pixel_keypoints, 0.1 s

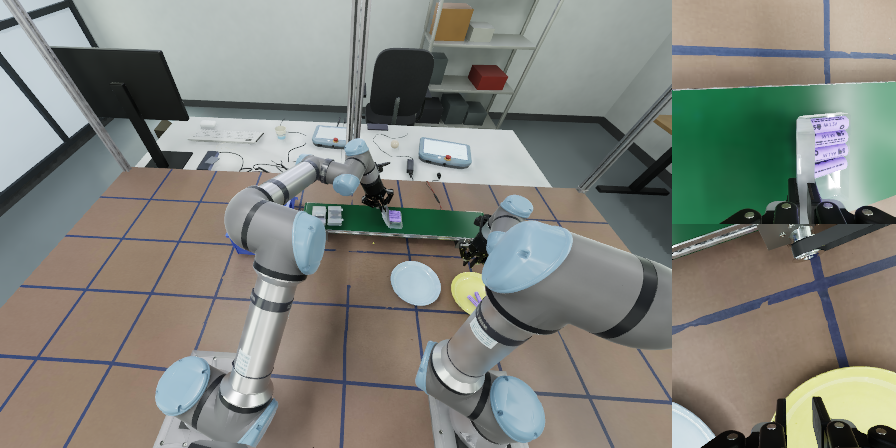R 488 144 1011, -7 63 77, 94 30 -15, 21. L 191 -62 1121, 41 63 67, 91 -21 -36, 9. Camera 936, 2 -66 -75

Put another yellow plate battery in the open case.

R657549475633576475647578479 L537446500549477502544479498
